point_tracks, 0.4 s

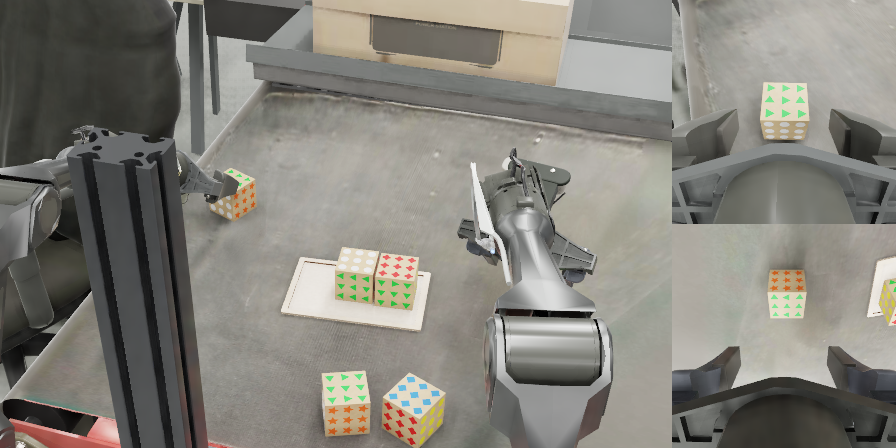R 243 51 1188, 27 36 89, -89 -26 37, 86. L -202 -76 1499, 52 6 85, 79 35 -51, 85. Camera 913, 0 -81 -59
0: (522.0, 231.1, 1.081)
1: (572.7, 277.1, 1.168)
2: (490.8, 253.7, 1.208)
10: (155.6, 167.0, 1.396)
11: (232.1, 186.8, 1.472)
12: (183.8, 165.1, 1.525)

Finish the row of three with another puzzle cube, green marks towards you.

0: (522.0, 231.1, 1.081)
1: (572.7, 277.2, 1.168)
2: (490.6, 253.7, 1.208)
10: (169.9, 188.1, 1.436)
11: (243.3, 208.1, 1.512)
12: (196.2, 185.3, 1.565)
